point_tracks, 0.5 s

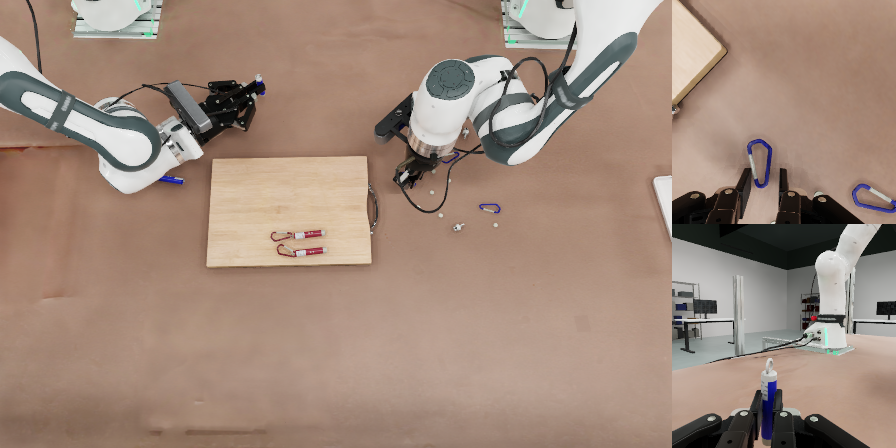R -165 -289 1090, 78 -59 19, 62 75 -24, 13. L 167 -97 1102, -1 32 95, 72 -66 23, 27. Camera 1030, 0 -32 -95
0: (210.6, 118.3, 1.067)
1: (253.2, 81.7, 1.094)
2: (262.3, 92.3, 1.086)
10: (424.1, 153.5, 0.988)
11: (421.6, 171.8, 1.107)
12: (406.6, 185.8, 1.096)

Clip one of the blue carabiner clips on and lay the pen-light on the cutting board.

0: (210.6, 118.4, 1.067)
1: (255.0, 83.8, 1.093)
2: (260.5, 90.2, 1.088)
10: (423.5, 156.1, 0.993)
11: (421.6, 173.8, 1.112)
12: (406.7, 187.7, 1.102)
